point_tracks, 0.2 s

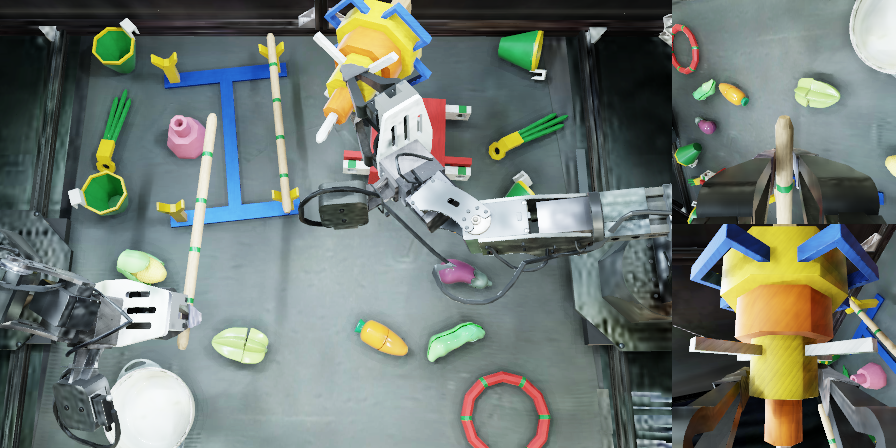R 19 -149 677, -55 -69 47, 11 49 86, 48. L -170 108 698, 47 26 84, -88 7 47, 9. Camera 908, 0 -26 -97
0: (419.3, 158.8, 0.621)
1: (349.9, 67.6, 0.647)
2: (355.4, 109.6, 0.706)
10: (103.9, 302.9, 0.597)
11: (177.6, 318.2, 0.705)
12: (196.9, 318.3, 0.691)

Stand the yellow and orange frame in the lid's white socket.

0: (428.7, 145.8, 0.611)
1: (367.6, 62.2, 0.655)
2: (365.2, 79.1, 0.675)
10: (103.9, 302.9, 0.596)
11: (180.5, 318.2, 0.702)
12: (193.9, 318.2, 0.693)
